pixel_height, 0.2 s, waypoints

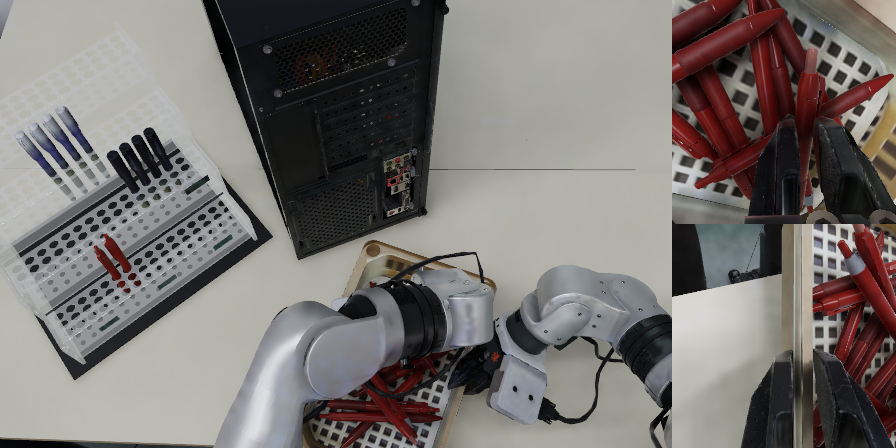R 89 793 189, -57 76 -30, -81 -48 33, 9. L 20 789 264, -21 96 20, -11 -22 97, 9. Camera 868, -6 89 45, 100 7 0

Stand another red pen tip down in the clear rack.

R460385076500499500491 L398324085499500500491
